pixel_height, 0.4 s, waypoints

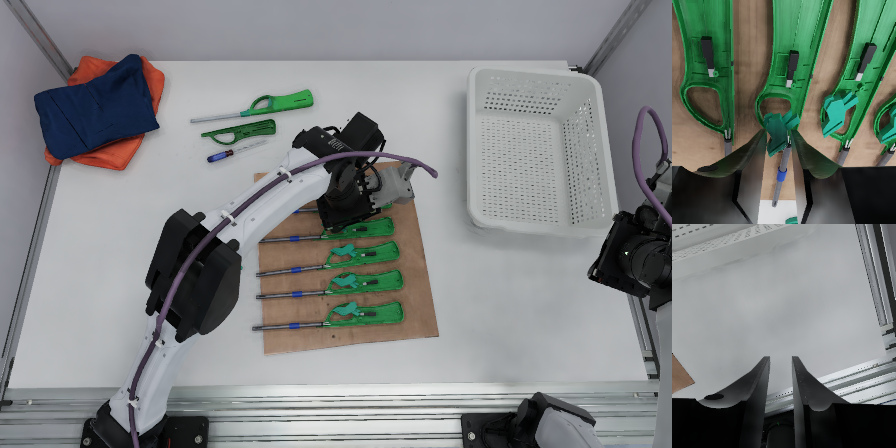R 407 685 221, 19 87 45, 92 0 -39, 20. L 8 830 358, 26 97 2, 20 -4 -98, 16. Camera 870, 1 92 39, 100 -1 0

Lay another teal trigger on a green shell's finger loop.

R603271184500500500499 L337220043503499499484
